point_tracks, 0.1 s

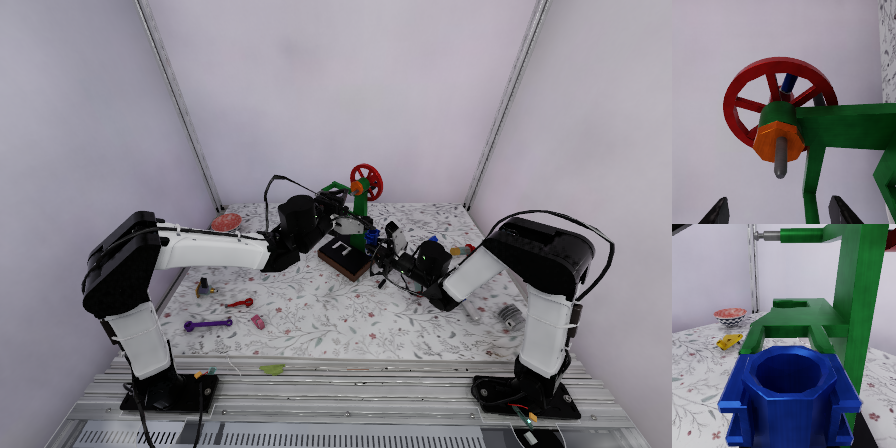R 107 60 726, -73 -43 53, 68 -48 55, 30. L 23 -63 654, 54 -55 63, 3 77 64, 55. Camera 666, -2 -77 -64
0: (407.0, 264.6, 0.662)
1: (366.5, 248.5, 0.712)
2: (376.5, 239.8, 0.740)
10: (318.5, 225.3, 0.579)
11: (344.7, 211.7, 0.679)
12: (344.5, 188.8, 0.630)

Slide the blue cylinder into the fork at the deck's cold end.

0: (404.7, 263.3, 0.666)
1: (367.7, 244.8, 0.725)
2: (371.7, 241.4, 0.736)
10: (318.4, 225.2, 0.579)
11: (344.7, 211.8, 0.679)
12: (344.5, 188.6, 0.630)
